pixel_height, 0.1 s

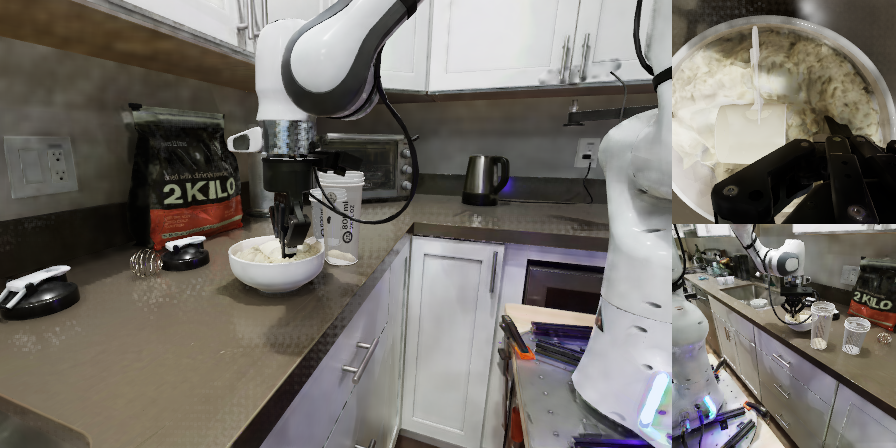R -76 186 537, -1 100 0, 45 0 -89, 1. Camera 245, 0 23 97, 100 0 0

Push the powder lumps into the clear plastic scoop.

R284258057500500499499
